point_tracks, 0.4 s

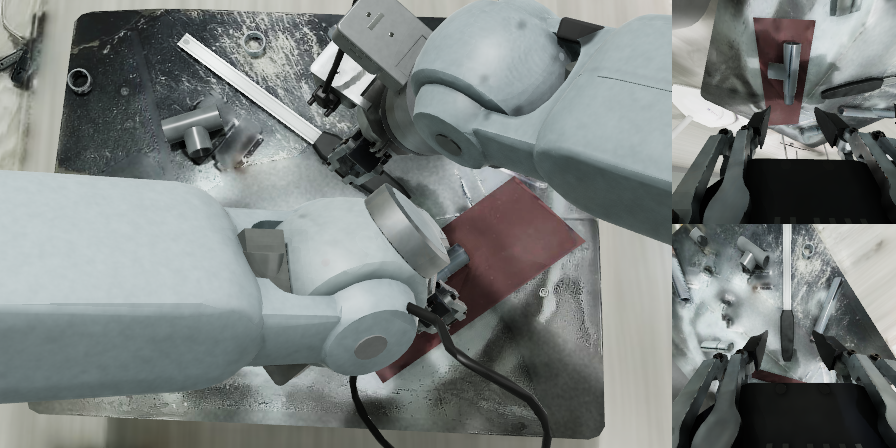R 19 -86 774, -26 0 97, 62 -77 16, 59. L 84 43 743, 28 3 96, -58 -79 19, 59. Camera 846, -1 -21 -98
0: (396.9, 118.7, 0.658)
1: (330.0, 165.4, 0.767)
2: (380.3, 103.5, 0.780)
10: (399.5, 274.5, 0.628)
11: (401.3, 236.1, 0.750)
12: (452.5, 304.7, 0.735)

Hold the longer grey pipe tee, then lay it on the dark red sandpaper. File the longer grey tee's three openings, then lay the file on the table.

0: (398.1, 118.3, 0.653)
1: (330.1, 166.8, 0.762)
2: (382.5, 101.9, 0.775)
10: (399.9, 273.4, 0.621)
11: (401.6, 233.0, 0.744)
12: (455.9, 305.2, 0.728)
